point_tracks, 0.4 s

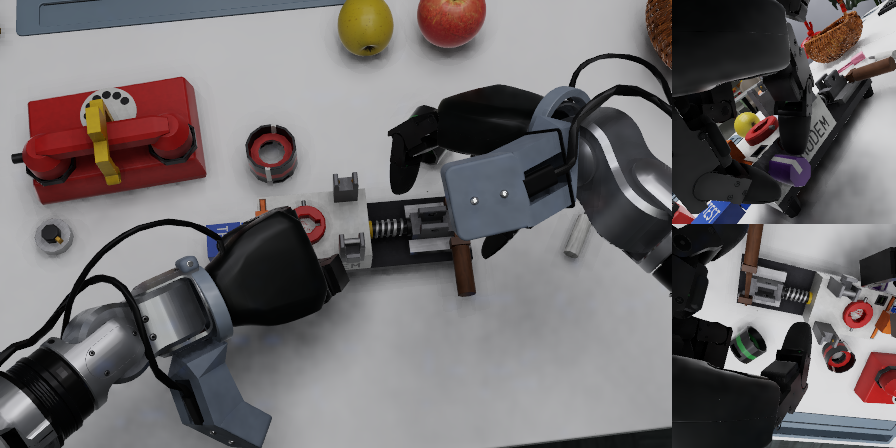R 87 -8 680, -23 72 65, -74 -56 36, 77, tips -1 36 130, -3 125 125, -41 42 60. L -47 52 751, -4 -6 100, -99 16 -3, 24, tips 6 -67 119, 2 -106 125, -40 -49 61. Camera 776, 0 -34 -94
0: (494.5, 93.7, 0.602)
1: (489.9, 248.0, 0.662)
2: (396.9, 182.1, 0.697)
3: (-0.001, 0.036, 0.130)
4: (-0.003, 0.125, 0.125)
5: (-0.041, 0.042, 0.060)
10: (279.5, 301.0, 0.631)
11: (259.6, 285.2, 0.750)
12: (308.1, 277.4, 0.751)
13: (0.006, -0.067, 0.119)
14: (0.002, -0.106, 0.125)
15: (-0.040, -0.049, 0.061)

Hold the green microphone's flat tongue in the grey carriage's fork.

0: (494.3, 93.8, 0.602)
1: (492.5, 250.1, 0.661)
2: (394.0, 180.3, 0.698)
3: (-0.001, 0.037, 0.130)
10: (280.3, 307.1, 0.619)
11: (253.2, 294.5, 0.738)
12: (317.8, 285.3, 0.739)
13: (0.005, -0.065, 0.119)
14: (0.001, -0.108, 0.125)
